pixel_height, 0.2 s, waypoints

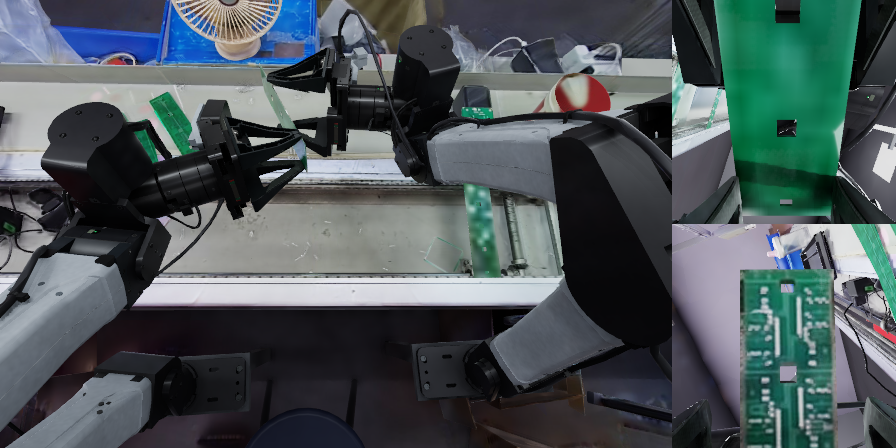R -59 384 291, -99 6 8, 3 95 -30, 75. L -42 357 202, 92 10 38, -2 -95 32, 44. Camera 684, 3 95 30, 100 -3 0

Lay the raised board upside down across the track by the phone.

R275102297499502500501 L291153327500500500489
